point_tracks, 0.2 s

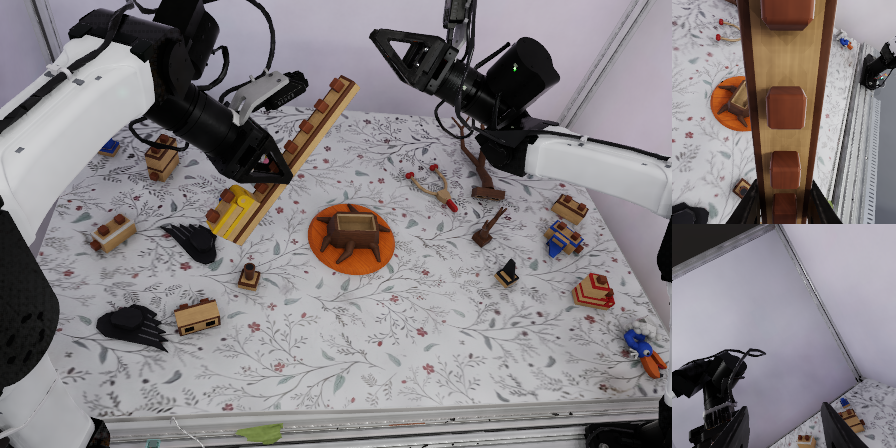R 63 -252 632, -87 -44 -19, -3 -35 94, 53. L -75 -69 603, 63 39 67, 48 48 -73, 31. Camera 699, 15 -62 -77
0: (455.5, 82.7, 0.655)
1: (385.8, 37.6, 0.598)
2: (379.3, 38.7, 0.666)
10: (201.6, 120.7, 0.522)
11: (286.3, 178.4, 0.584)
12: (270.6, 162.6, 0.622)

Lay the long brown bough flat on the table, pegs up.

0: (482.0, 77.8, 0.652)
1: (407.8, 32.5, 0.614)
2: (407.7, 36.2, 0.683)
10: (234.5, 134.4, 0.549)
11: (299.6, 195.5, 0.621)
12: (287.8, 182.2, 0.648)
